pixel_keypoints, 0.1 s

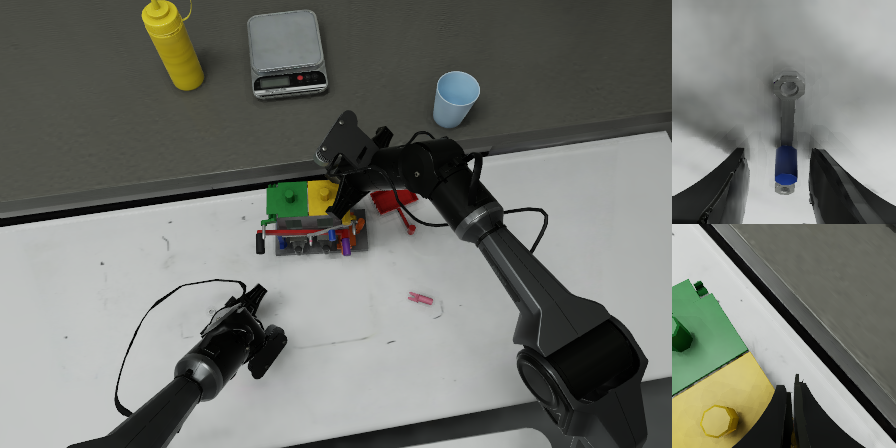R -2 -79 703, -54 -4 84, 50 -82 28, 0. L -191 173 766, -30 13 94, -62 73 -30, 31. Camera 794, 0 -38 -92

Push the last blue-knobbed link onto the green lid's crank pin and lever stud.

R543432512495454509500439511 L395657503380665502400631502
